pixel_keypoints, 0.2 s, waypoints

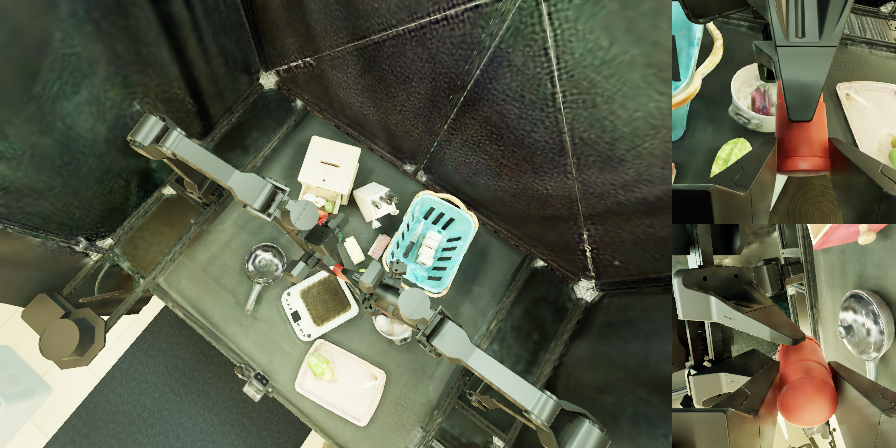R 24 118 755, -81 -41 42, 15 55 82, 21. L 1 101 761, 62 70 36, -58 72 -39, 22. Camera 971, 0 -26 -96

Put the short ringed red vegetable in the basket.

R556616500509571504512581496 L467512499492581493508549506
